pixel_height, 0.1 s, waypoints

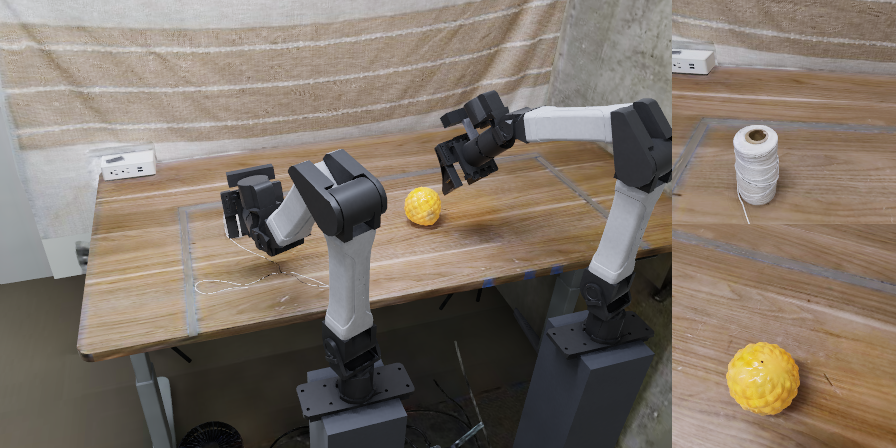R 279 692 1159, -38 72 58, 83 -2 56, 74. L -179 723 1069, -27 25 93, 96 -6 29, 74. Camera 832, 0 57 82, 100 0 0

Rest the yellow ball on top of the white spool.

R446192124499494501500 L244222091518503510500
